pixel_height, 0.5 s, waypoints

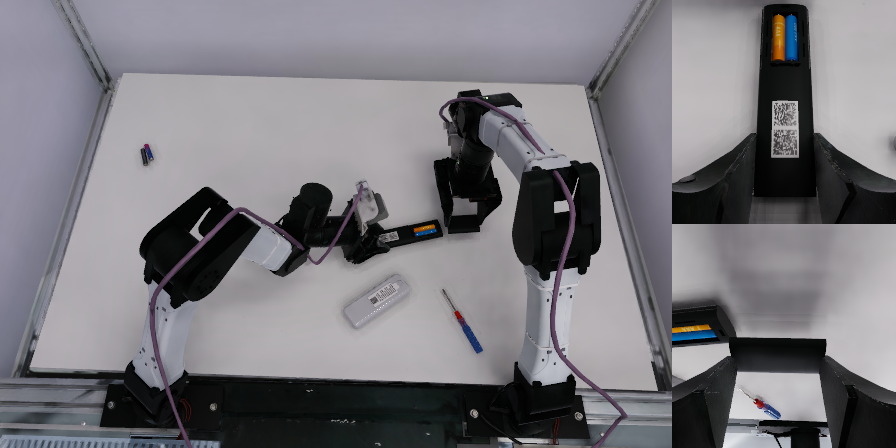R 246 898 519, -2 100 -8, 100 2 6, 62. L 89 927 487, 92 31 22, 23 -1 -97, 40. Camera 945, 0 87 49, 100 0 0

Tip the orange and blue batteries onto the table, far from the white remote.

R490208064507513501490 L384228046506498496485
